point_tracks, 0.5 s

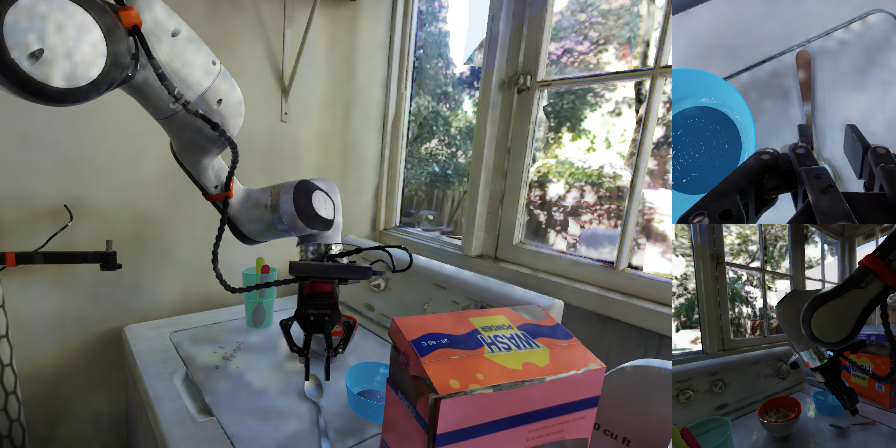R -33 251 651, 1 94 -33, -99 -5 -16, 26. Camera 422, 7 -98 -16
0: (317.3, 301.3, 0.691)
1: (330.3, 372.9, 0.654)
2: (302.9, 373.3, 0.647)

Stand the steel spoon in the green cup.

0: (317.1, 302.2, 0.690)
1: (330.5, 374.1, 0.651)
2: (303.0, 374.5, 0.644)
